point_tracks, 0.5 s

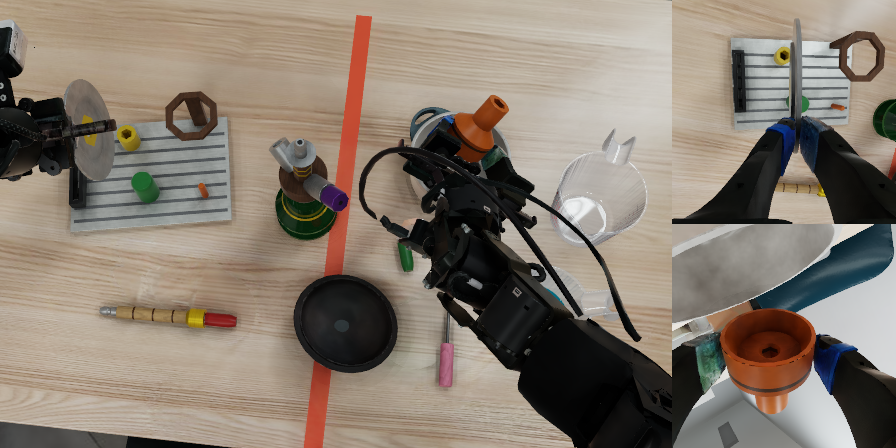R 141 -94 875, 12 -68 73, -85 -45 -28, 52. L -258 -86 787, 15 -16 98, 98 -13 -17, 3. Camera 897, 0 -31 -95
0: (468.3, 211.2, 0.788)
1: (494.7, 152.3, 0.885)
2: (441.1, 120.2, 0.865)
10: (-1.3, 142.2, 0.670)
11: (78.9, 132.7, 0.785)
12: (56.9, 136.4, 0.789)

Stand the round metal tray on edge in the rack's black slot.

0: (470.1, 212.5, 0.788)
1: (491.3, 150.1, 0.883)
2: (448.5, 124.6, 0.867)
10: (-2.0, 150.1, 0.700)
11: (55.3, 144.1, 0.819)
12: (35.3, 145.6, 0.819)
